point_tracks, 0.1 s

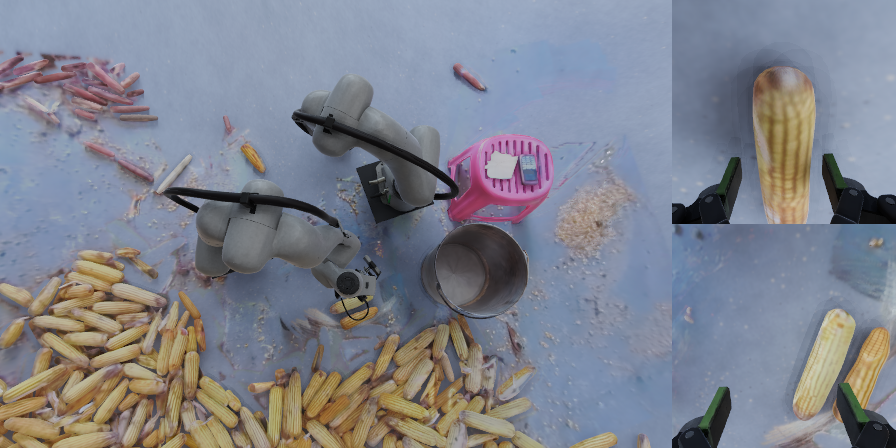R 57 227 1535, 6 15 99, 66 74 -15, 86. L 30 -362 1751, 0 19 98, -52 -84 16, 68. Camera 1672, 0 -19 -98
0: (350.2, 284.0, 1.417)
1: (341.8, 273.5, 1.543)
2: (360.3, 294.9, 1.527)
10: (343.5, 128.1, 1.633)
11: (337.5, 131.7, 1.758)
12: (348.3, 148.2, 1.744)

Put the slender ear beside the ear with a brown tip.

0: (343.1, 271.7, 1.416)
1: (334.0, 262.8, 1.541)
2: (353.9, 282.5, 1.527)
10: (343.5, 128.6, 1.638)
11: (337.9, 132.4, 1.763)
12: (348.1, 148.1, 1.749)
